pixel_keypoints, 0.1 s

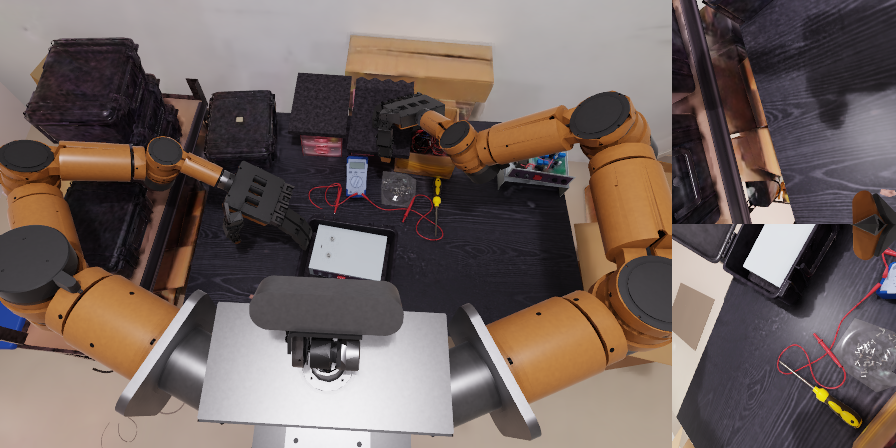R 159 -222 1175, -10 79 60, -34 54 -77, 136, tips -94 -52 164, -169 -195 131, -148 -219 122, -37 -90 44, -18 -109 36. L -214 21 1103, -38 51 78, 83 -18 52, 151, tips -95 48 166, -181 206 118, -155 228 116, -37 91 41, -19 109 34. Camera 1194, -1 -42 -91

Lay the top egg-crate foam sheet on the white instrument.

R562328489561374488548403493t500499499i506505505m507506507r500500500l500500500 L433477500449504498394521502t500500500i500500501r500500501l500500500
